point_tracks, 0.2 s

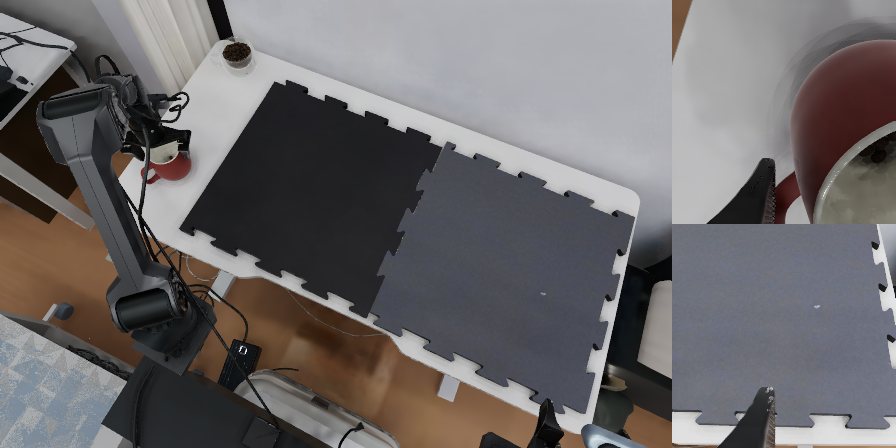R 319 258 551, 30 -41 86, 93 35 -16, 88. L -407 -167 1020, 0 39 92, 100 -5 2, 98. Camera 964, 0 -36 -93
0: (606.9, 518.5, 0.448)
1: (542.1, 407.6, 0.560)
2: (627.2, 442.8, 0.543)
10: (144.2, 123.6, 0.909)
11: (190.0, 152.9, 1.021)
12: (139.9, 155.1, 1.019)

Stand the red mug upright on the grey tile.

0: (606.8, 518.4, 0.448)
1: (542.2, 407.6, 0.560)
2: (627.2, 442.6, 0.543)
10: (145.8, 124.7, 0.910)
11: (191.5, 154.0, 1.022)
12: (141.1, 155.6, 1.020)
